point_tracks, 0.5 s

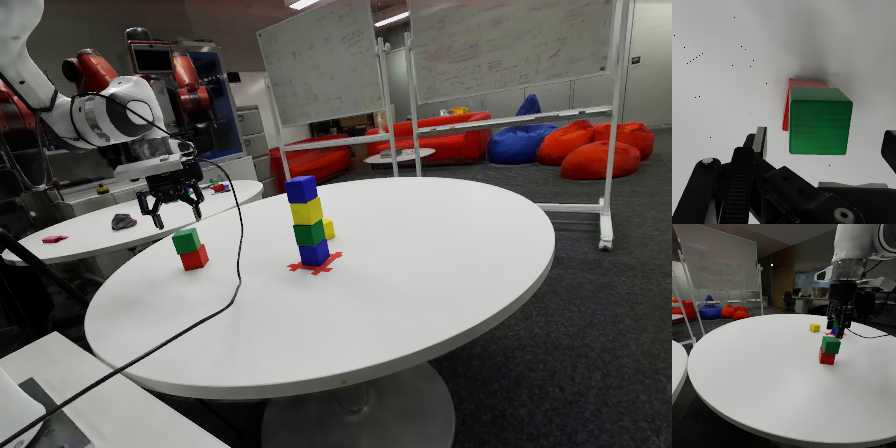R -393 3 824, 18 93 32, -97 22 -12, 87. Camera 319, -17 -93 -32
0: (164.4, 179.0, 0.785)
1: (202.3, 220.5, 0.830)
2: (159.0, 230.0, 0.817)

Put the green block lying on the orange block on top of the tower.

0: (170.7, 195.3, 0.801)
1: (207.5, 235.1, 0.846)
2: (165.0, 244.7, 0.833)
